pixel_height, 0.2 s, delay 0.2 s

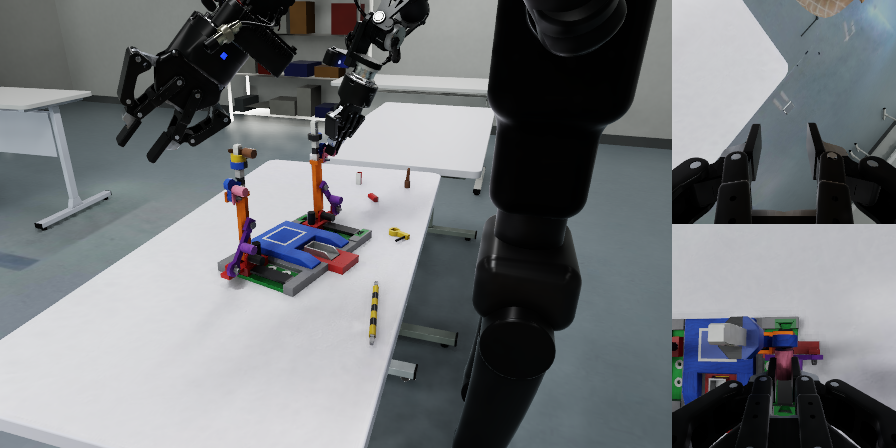R -7 278 1057, -38 92 8, 52 15 84, 15. L -231 144 566, -64 75 -17, -61 -63 -48, 38. Camera 470, 0 40 92, 100 0 0

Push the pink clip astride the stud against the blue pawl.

R332148193500500500485 L140144327500500500501
